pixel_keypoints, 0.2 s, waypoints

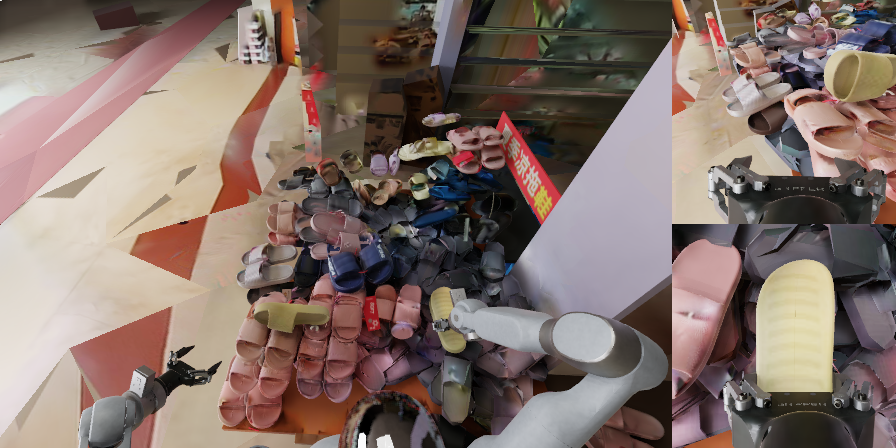R 397 361 1123, 13 38 92, 99 -13 -9, 83. L -383 387 954, 34 -14 93, 90 33 -28, 102. Camera 1263, 1 -69 -72

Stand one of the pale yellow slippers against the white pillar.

R621644481604650481623647484 L346723494395704488365678497
